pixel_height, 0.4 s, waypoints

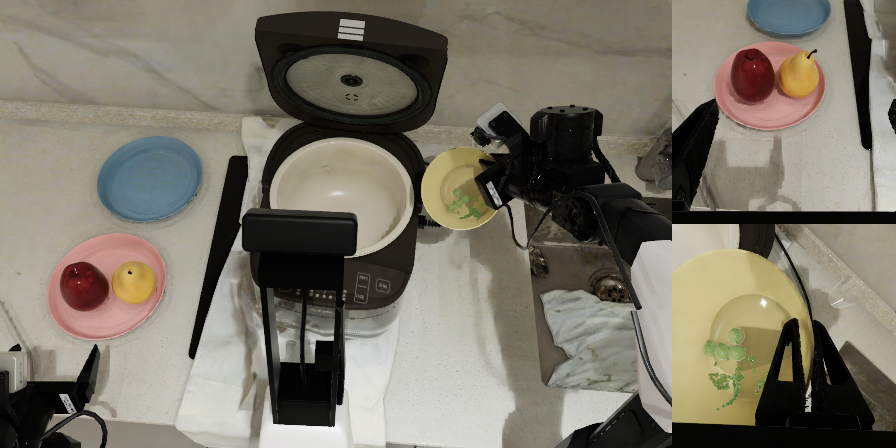R 219 678 503, -26 64 73, 82 -25 51, 6. L -373 764 256, 1 33 94, 100 -2 0, 101. Camera 978, 0 86 51, 100 0 0

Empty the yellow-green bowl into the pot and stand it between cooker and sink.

R447157297506497494494
